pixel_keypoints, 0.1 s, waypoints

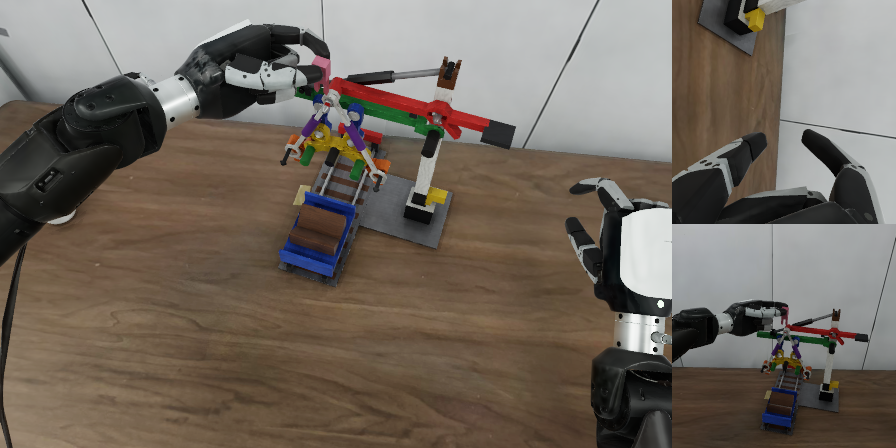R 298 -21 654, -17 -41 90, 1 -91 -41, 29, tips -9 130 178, -6 180 173, -12 129 110, -34 125 105, -51 127 109. L -15 -170 566, 91 18 -37, 34 -84 42, 11, tips 50 141 168, 46 173 161, 41 132 105, 62 128 97, 78 128 96. Camera 759, -1 -47 -88

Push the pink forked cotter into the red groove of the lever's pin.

R802540500732503501741445498t500502500i500499500 L398253511492246504486265512t500500500
